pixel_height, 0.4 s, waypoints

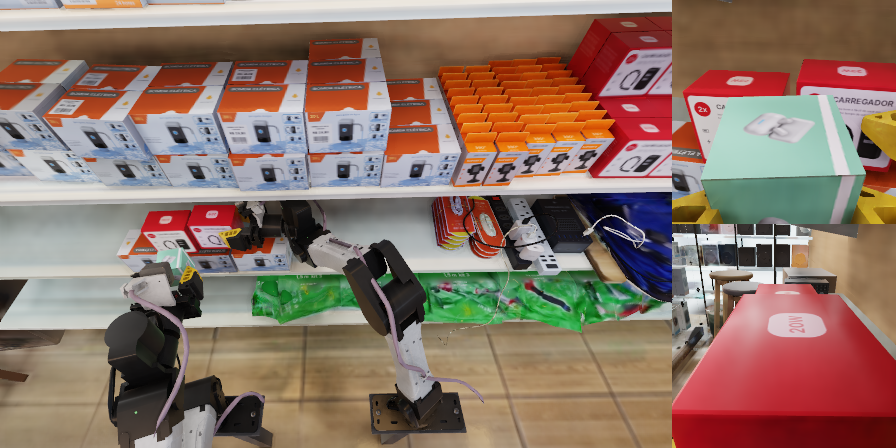R -266 586 464, -100 -2 1, 1 -2 100, 52. L -327 553 315, -17 10 98, 99 0 17, 43. Camera 748, -1 78 62, 100 1 0

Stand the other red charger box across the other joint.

R229230145498504499485 L178241235502517502483
